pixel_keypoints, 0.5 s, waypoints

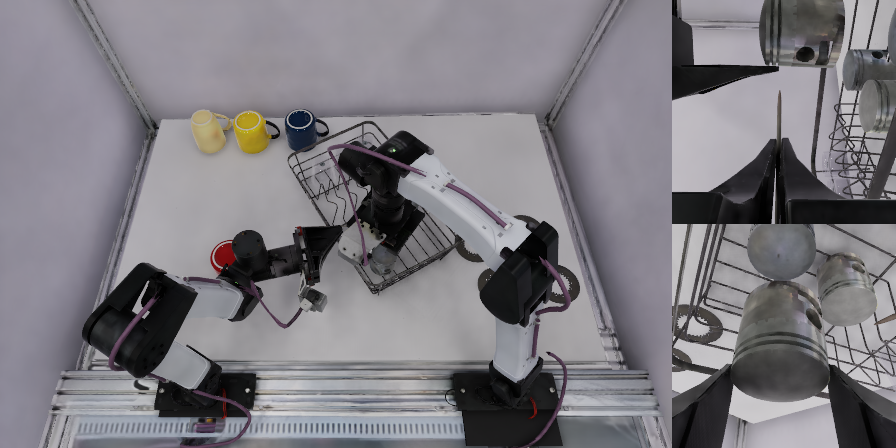R 114 -2 876, 3 49 87, -82 -49 31, 59. L 4 19 882, 97 -21 10, 2 53 85, 2. Camera 954, -3 -51 -86

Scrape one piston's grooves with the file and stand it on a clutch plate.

R558450508562508512545494498 L447531494505517489505511495
